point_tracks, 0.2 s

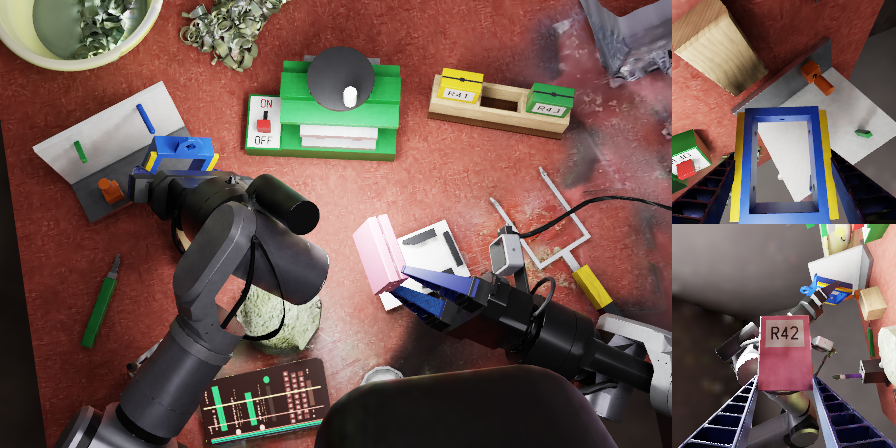R 74 63 963, -88 -45 -14, -32 36 88, 54. L -205 -65 1054, -48 -29 83, -87 1 -50, 86. Camera 1120, 0 -23 -97
0: (490.1, 323.1, 0.980)
1: (413.5, 268.4, 0.931)
2: (388.6, 287.8, 0.996)
10: (207.4, 197.4, 0.955)
11: (132.0, 171.4, 1.028)
12: (213.0, 172.9, 1.081)

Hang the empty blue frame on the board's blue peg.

0: (490.3, 323.1, 0.980)
1: (406.6, 273.9, 0.949)
2: (395.3, 282.6, 0.978)
10: (200.7, 192.4, 0.960)
11: (145.8, 172.1, 1.048)
12: (195.5, 161.7, 1.074)
